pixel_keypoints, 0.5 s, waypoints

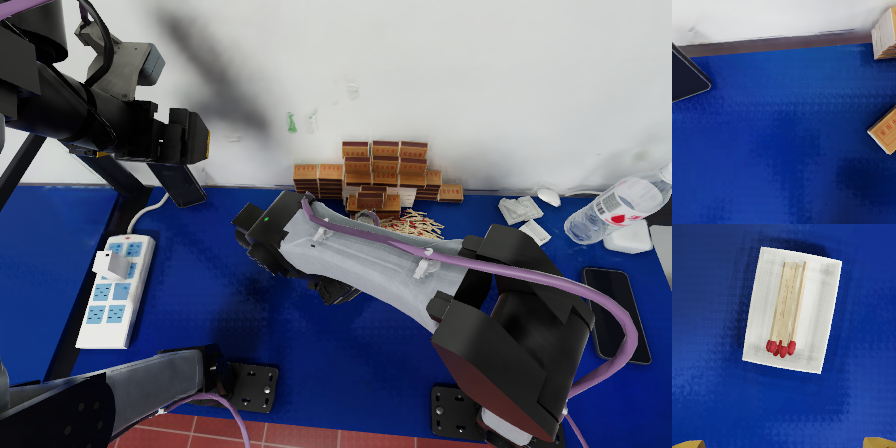R 16 84 580, 36 24 90, 52 75 -41, 42. L -229 -106 430, 11 -2 99, 99 9 -11, 93. Camera 628, -5 -45 -89

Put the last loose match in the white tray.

R479538388493517431529601386 L246338500369384499285375500
